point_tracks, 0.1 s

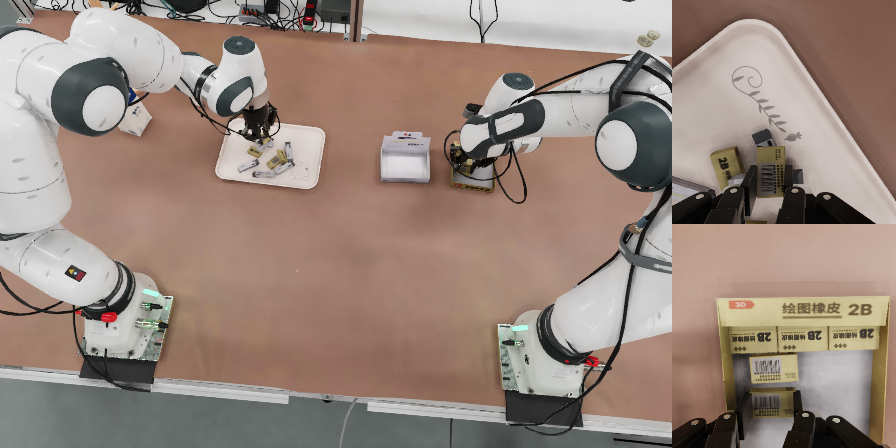R 386 -167 1248, -3 44 90, 99 16 -5, 38. L -221 -261 1256, 1 39 92, 67 -69 28, 25. Camera 1085, 2 -41 -91
0: (478.1, 144.0, 1.140)
1: (455.1, 166.9, 1.249)
2: (474.6, 169.9, 1.246)
10: (255.6, 112.2, 1.146)
11: (268.2, 132.7, 1.263)
12: (257.5, 142.1, 1.250)

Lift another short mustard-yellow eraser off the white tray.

0: (478.4, 141.7, 1.143)
1: (461.7, 165.7, 1.251)
2: (468.4, 166.7, 1.250)
10: (255.0, 112.3, 1.143)
11: (264.7, 135.4, 1.256)
12: (259.9, 139.7, 1.251)
